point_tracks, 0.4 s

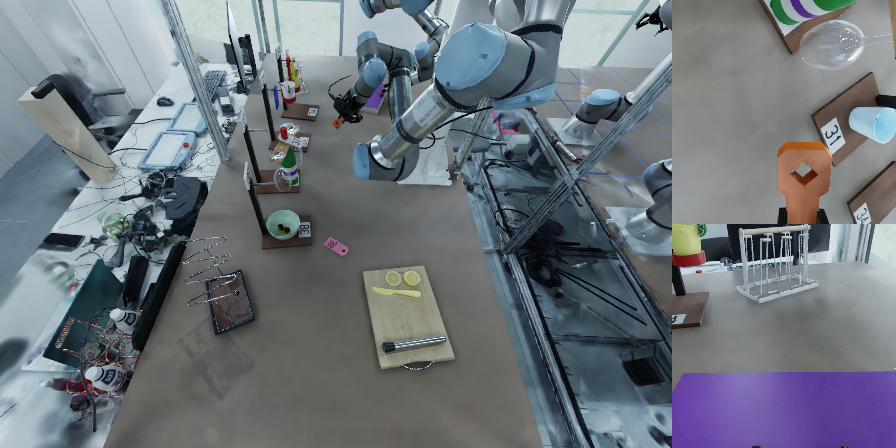R 293 -818 1738, -82 7 57, 33 -76 56, 54. L 27 -449 1228, -34 17 93, -72 -69 -13, 22. Camera 996, 2 -59 -80
0: (403.5, 81.4, 1.670)
1: (383.1, 91.4, 1.717)
2: (386.1, 85.4, 1.759)
10: (353.4, 102.8, 1.117)
11: (338.9, 114.9, 1.225)
12: (345.9, 122.1, 1.231)

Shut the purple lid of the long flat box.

0: (406.6, 76.6, 1.643)
1: (385.8, 86.8, 1.691)
2: (388.7, 80.8, 1.733)
10: (353.4, 102.8, 1.117)
11: (340.7, 116.8, 1.227)
12: (344.1, 120.2, 1.230)
